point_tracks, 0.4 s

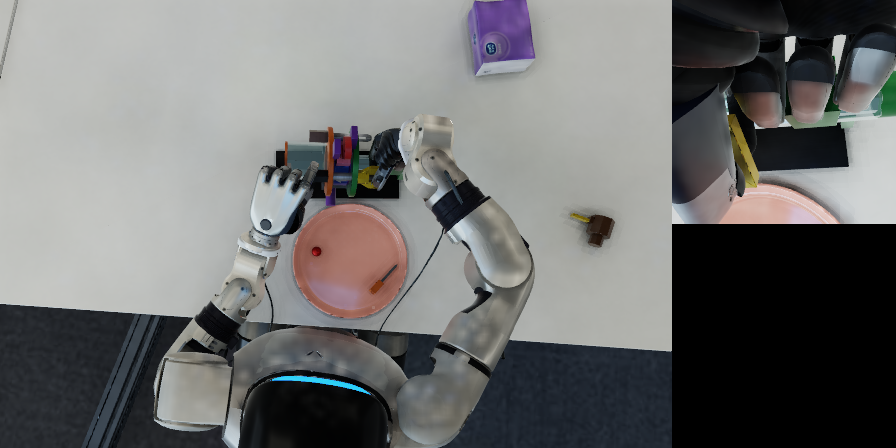R 60 -68 798, -35 78 51, 4 56 -83, 17, tips -10 -83 123, -12 -112 122, -1 -82 78, 13 -84 74, 29 -88 66. L -34 -77 786, 70 -52 49, 10 -60 -79, 23, tips 21 72 133, 19 107 131, 20 80 83, 32 82 74, 44 86 63. Camera 899, 0 -12 -99
0: (408.5, 108.7, 0.736)
1: (374.0, 173.6, 0.813)
2: (376.3, 185.3, 0.782)
3: (-0.010, -0.083, 0.123)
4: (-0.012, -0.112, 0.122)
5: (-0.001, -0.082, 0.078)
6: (0.013, -0.084, 0.074)
7: (0.029, -0.088, 0.066)
10: (251.0, 213.2, 0.727)
11: (314.5, 162.6, 0.769)
12: (312.6, 182.0, 0.803)
13: (0.021, 0.072, 0.133)
14: (0.019, 0.107, 0.131)
15: (0.020, 0.080, 0.083)
16: (0.032, 0.082, 0.074)
17: (0.044, 0.086, 0.063)

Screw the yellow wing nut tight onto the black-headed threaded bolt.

0: (408.5, 108.7, 0.736)
1: (373.9, 172.9, 0.814)
2: (376.5, 185.9, 0.780)
3: (-0.010, -0.083, 0.122)
4: (-0.012, -0.111, 0.122)
6: (0.013, -0.084, 0.073)
10: (252.1, 212.8, 0.729)
11: (315.9, 162.8, 0.771)
12: (313.4, 184.1, 0.807)
13: (0.021, 0.073, 0.132)
15: (0.020, 0.080, 0.082)
